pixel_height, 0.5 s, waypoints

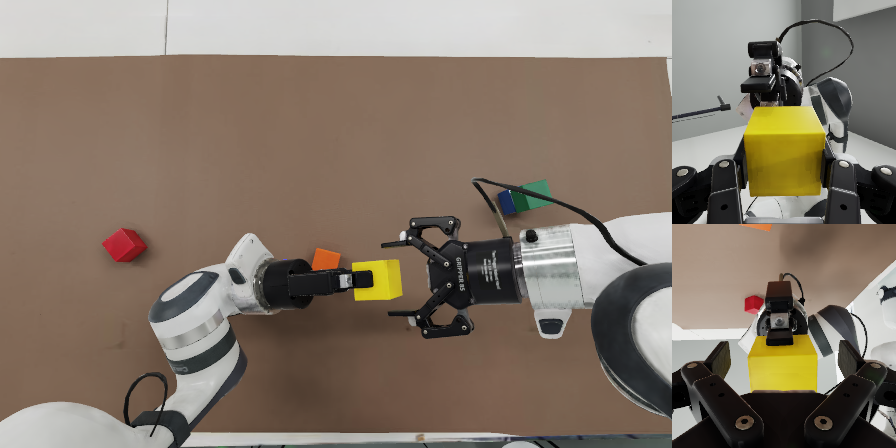R 72 493 -17, -83 55 -8, 7 -4 -100, 87. L 54 482 -16, 86 -50 8, -50 -87 -4, 49. Camera 752, 1 99 12, 100 -1 0

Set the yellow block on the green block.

R379279270503498506501 L374279269500500499460
